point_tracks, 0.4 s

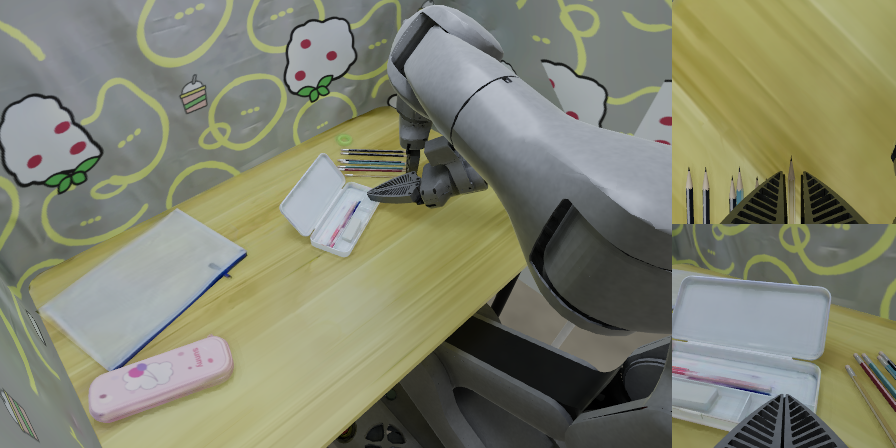R 84 -64 1019, -87 17 47, 22 -72 66, 0. L 173 -119 1077, 4 61 79, -5 80 -60, 12. Camera 722, 1 -68 -73
0: (426.4, 183.6, 0.963)
1: (373.3, 198.0, 1.012)
2: (374.8, 191.8, 1.025)
10: (415.6, 133.4, 0.982)
11: (410.9, 177.8, 1.067)
12: (410.3, 167.7, 1.087)

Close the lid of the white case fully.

0: (426.8, 184.6, 0.964)
1: (373.8, 199.2, 1.014)
2: (375.2, 193.1, 1.027)
10: (417.4, 118.1, 0.954)
11: (412.5, 164.9, 1.040)
12: (411.8, 154.8, 1.059)
